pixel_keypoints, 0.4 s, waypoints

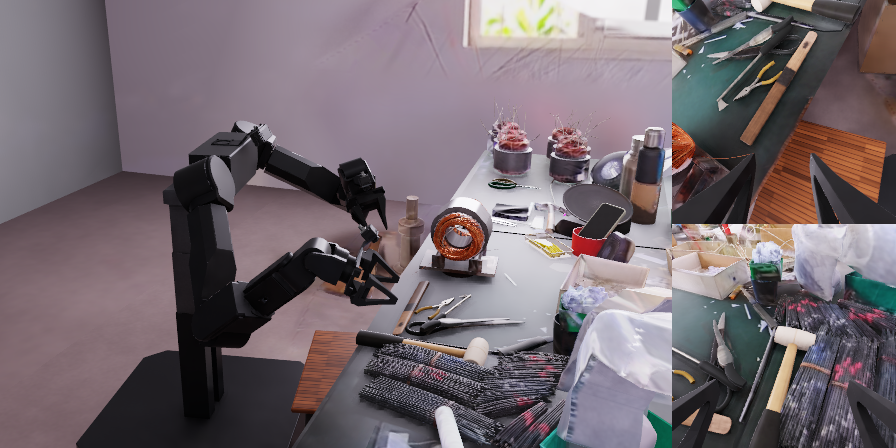R 115 131 1487, 92 39 2, -12 34 -93, 99. L 102 9 1834, 34 86 -38, -94 32 -11, 43. Base. Camera 789, 0 -94 -34

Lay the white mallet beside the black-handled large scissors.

R519565499571599489566628504 L524445500528512500553499500
